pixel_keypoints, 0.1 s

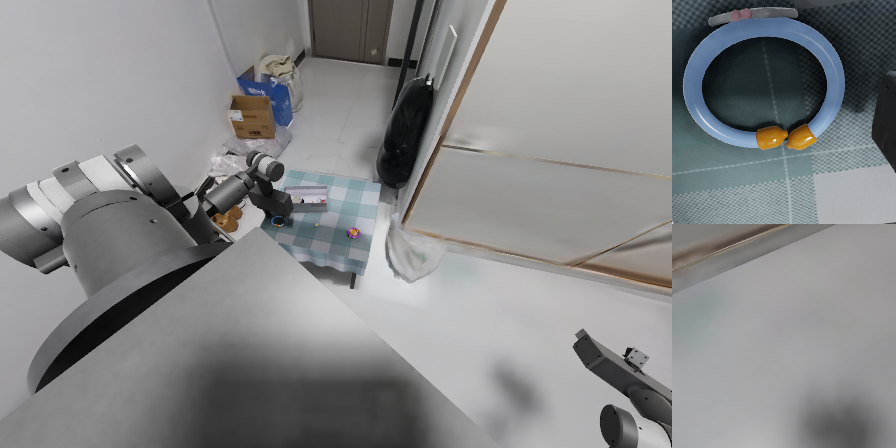R 672 314 575, 52 -8 85, 72 57 -39, 86. L -240 -23 936, 1 56 83, 93 31 -22, 72. Base. Head 42 56. Camera 792, 0 -56 -83

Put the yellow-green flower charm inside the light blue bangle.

R792733500741662500791711500 L435462495447494501436488492 B500500500 E499500
